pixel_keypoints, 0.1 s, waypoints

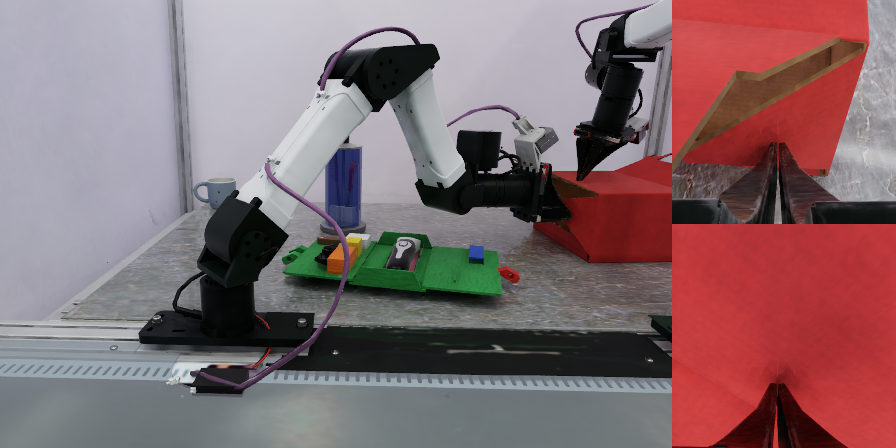R 468 -95 958, -9 90 43, 61 39 -69, 0. L 402 -22 888, 98 0 19, 18 24 -95, 0. Camera 300, 0 -96 -26

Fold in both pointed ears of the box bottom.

R770341507751431507760436506 L663479503729481503722476502
